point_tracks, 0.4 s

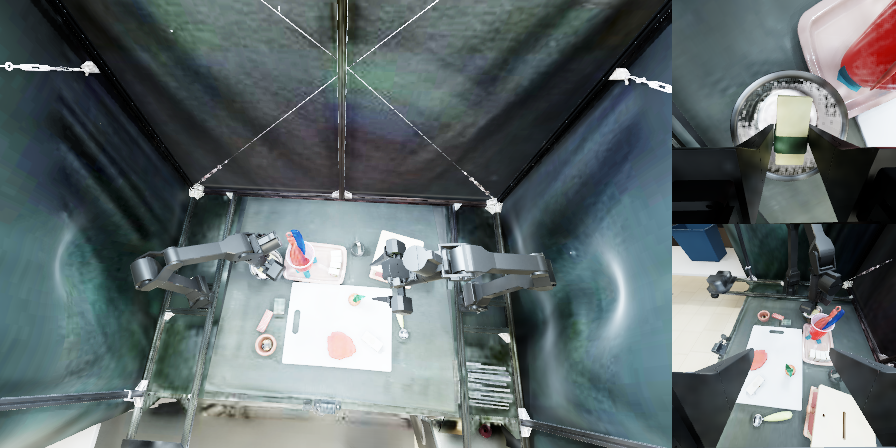R 104 151 917, -75 28 59, -3 -92 40, 86. L -252 142 1243, 10 29 95, 83 51 -24, 32. Camera 1245, -2 -40 -92
0: (416.1, 272.4, 0.845)
1: (377.0, 301.7, 0.896)
2: (374.1, 262.1, 0.938)
10: (254.4, 256.9, 1.129)
11: (271.0, 267.6, 1.237)
12: (259.7, 259.8, 1.249)

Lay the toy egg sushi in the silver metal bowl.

0: (416.1, 272.4, 0.845)
1: (377.0, 301.7, 0.895)
2: (374.1, 262.1, 0.938)
10: (255.5, 258.7, 1.143)
11: (268.3, 266.6, 1.255)
12: (263.9, 263.6, 1.259)
